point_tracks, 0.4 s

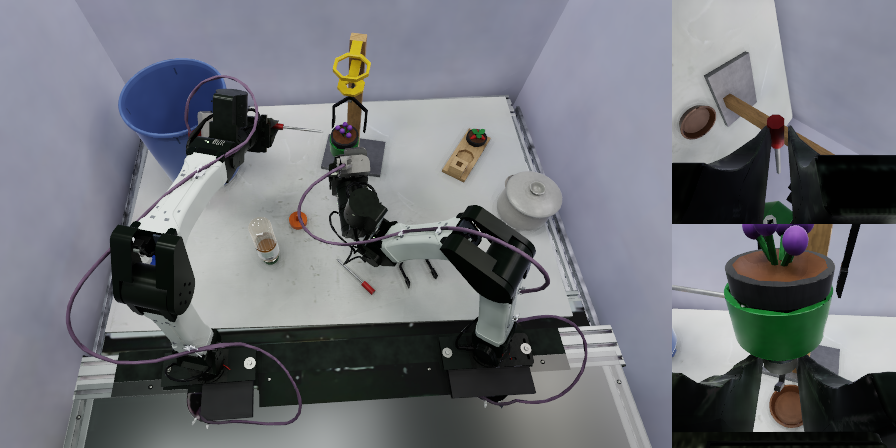R 18 -147 918, -11 -93 36, 99 -10 4, 31. L -146 -224 932, 12 -44 89, 9 -89 -45, 13. Camera 957, 0 -47 -88
0: (350.8, 207.2, 0.875)
1: (333.0, 159.7, 0.917)
2: (355.4, 157.6, 0.919)
10: (257.3, 140.0, 0.826)
11: (272.6, 119.1, 0.925)
12: (272.3, 133.5, 0.940)

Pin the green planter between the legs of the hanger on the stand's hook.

0: (349.9, 203.1, 0.872)
1: (340.3, 154.3, 0.913)
2: (349.2, 153.7, 0.913)
10: (258.6, 134.0, 0.808)
11: (275.6, 112.2, 0.905)
12: (275.6, 121.0, 0.915)
